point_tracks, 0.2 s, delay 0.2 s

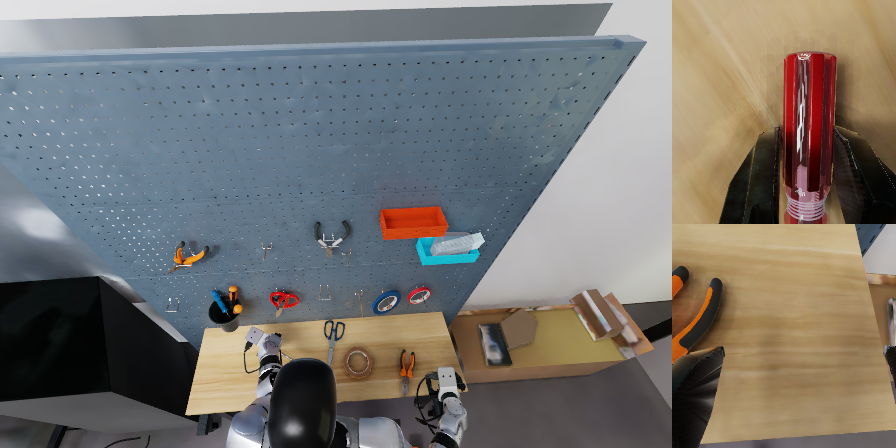R 350 501 945, 12 -17 98, 98 -16 -15, 82. L -260 466 1090, -29 41 86, 46 -73 50, 23. Camera 1145, -1 -66 -75
0: (451.1, 403.5, 0.828)
1: (425.6, 376.2, 0.953)
2: (457.2, 373.6, 0.938)
10: (271.0, 344.3, 0.986)
11: (271.4, 340.5, 1.101)
12: (264.9, 351.1, 1.079)

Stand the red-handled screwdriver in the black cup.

10: (270.4, 344.0, 0.976)
11: (269.6, 342.6, 1.086)
12: (266.2, 347.4, 1.076)
